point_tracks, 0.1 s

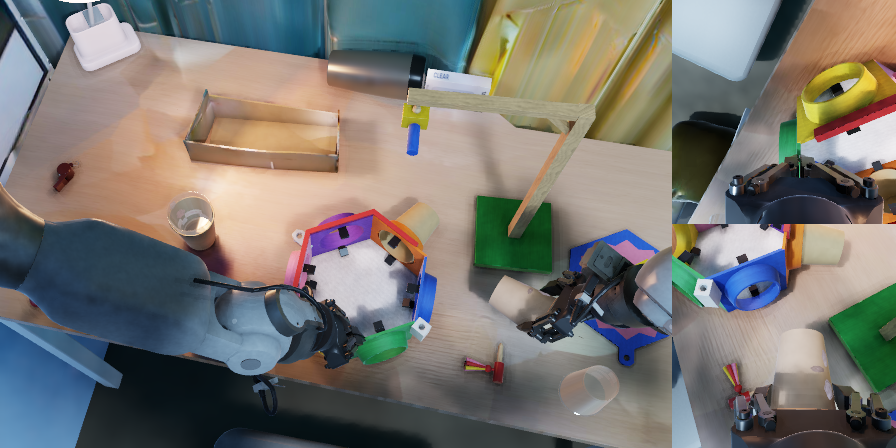R 299 132 1037, -30 21 93, 57 -75 34, 67. L 38 172 1008, 45 23 86, -32 -86 39, 4. Camera 1089, 0 -41 -91
0: (581.2, 302.6, 0.925)
1: (518.1, 333.1, 1.022)
2: (544.6, 288.1, 1.052)
10: (324.1, 332.5, 0.904)
11: (358.9, 332.2, 1.013)
12: (364.3, 347.0, 1.003)

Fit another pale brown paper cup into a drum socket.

0: (566.4, 291.4, 0.911)
1: (508.8, 313.5, 1.013)
2: (521.8, 288.7, 1.030)
10: (324.1, 332.5, 0.904)
11: (359.3, 333.4, 1.012)
12: (363.9, 345.9, 1.004)
